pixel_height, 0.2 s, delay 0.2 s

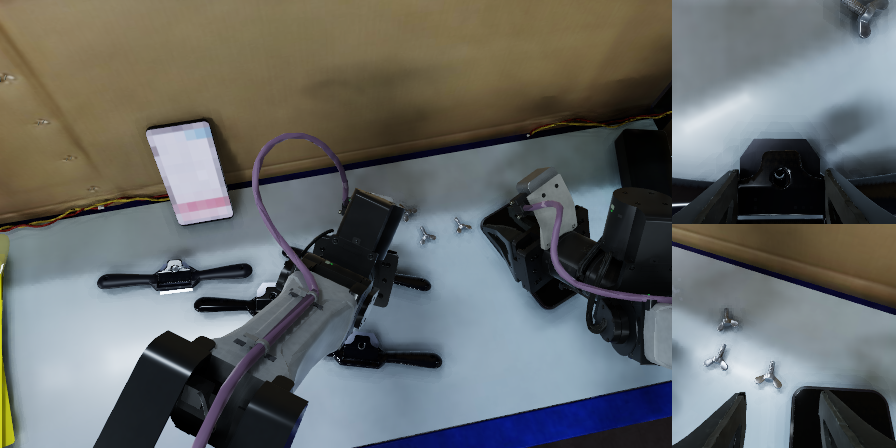R 216 661 303, -50 55 67, 80 1 59, 37. L 29 716 270, 12 87 47, 97 0 -25, 44. Camera 739, 0 91 42, 100 0 0

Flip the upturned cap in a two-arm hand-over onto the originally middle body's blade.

R504223079500500500499 L356263023499500500495
